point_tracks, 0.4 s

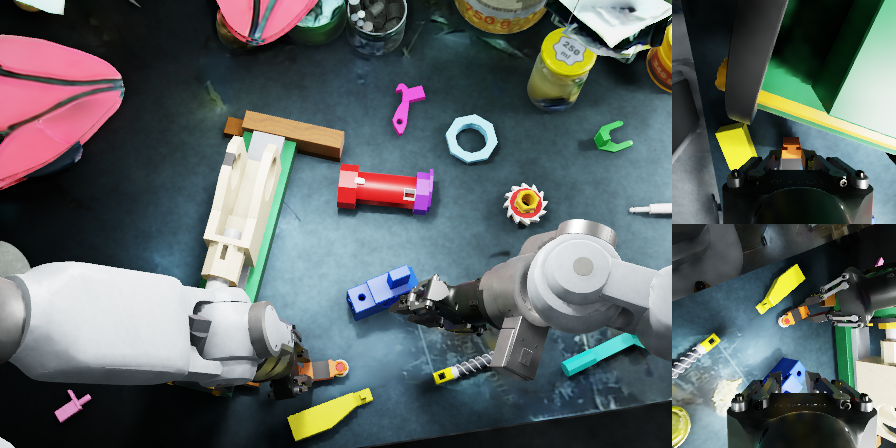R 84 110 1180, -53 17 83, -80 -43 -42, 27. L -38 193 1262, 26 26 93, -12 -95 30, 23. Camera 1278, 0 -31 -95
0: (467.2, 304.2, 1.080)
1: (419.1, 321.8, 1.190)
2: (389.3, 306.5, 1.170)
10: (277.5, 359.2, 1.150)
11: (305.0, 355.1, 1.268)
12: (308.6, 387.6, 1.255)

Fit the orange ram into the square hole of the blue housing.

0: (479.2, 253.5, 1.094)
1: (426.7, 297.2, 1.189)
2: (401.4, 269.5, 1.181)
10: (277.5, 359.1, 1.150)
11: (306.2, 363.6, 1.265)
12: (307.8, 378.8, 1.259)
